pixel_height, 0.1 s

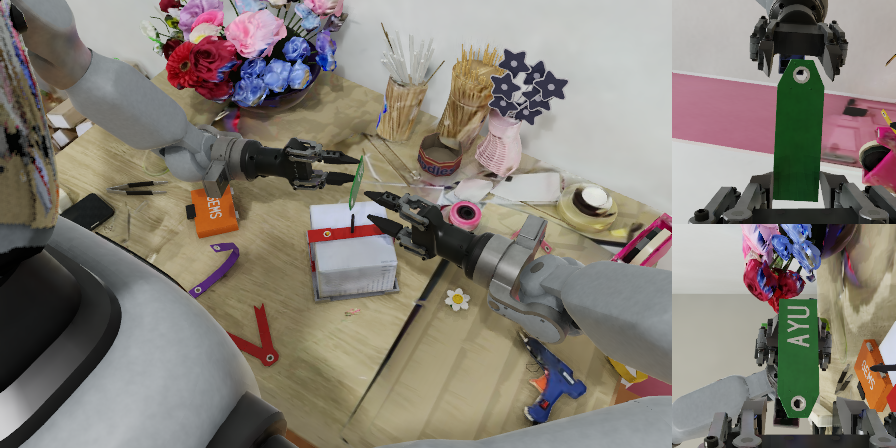R 56 623 490, -77 17 61, 13 99 -11, 49. L 30 636 574, 96 -14 -26, 10 98 -17, 33. Camera 848, 0 81 59, 100 0 0

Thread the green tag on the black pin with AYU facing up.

R372206225500500500501 L355170213500499498493
